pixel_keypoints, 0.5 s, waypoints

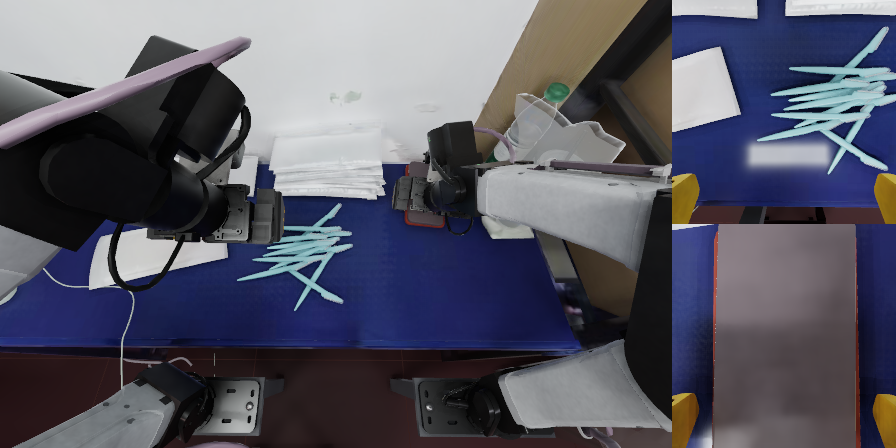R 194 -52 606, 6 -2 100, 99 11 -5, 93. L -141 -5 378, -1 12 99, 100 1 1, 93. Camera 540, 0 -46 -89

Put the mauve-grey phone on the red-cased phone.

R617445420564442432624452439 L349468499439495500351493500
